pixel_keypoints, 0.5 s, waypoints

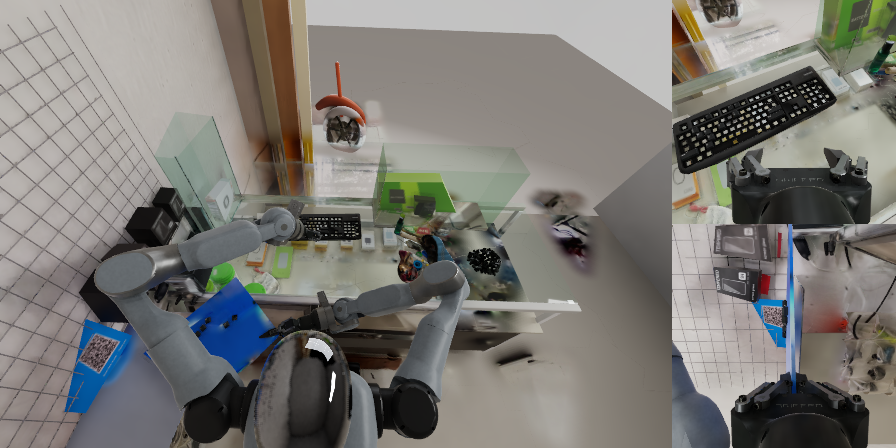R -241 368 864, -95 22 -21, -2 63 78, 4. L -97 35 1031, 24 11 97, 90 36 -26, 80. Camera 1054, 3 -62 -78

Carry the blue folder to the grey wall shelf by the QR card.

R434662485398692470400693462 L464510500488522498464505501
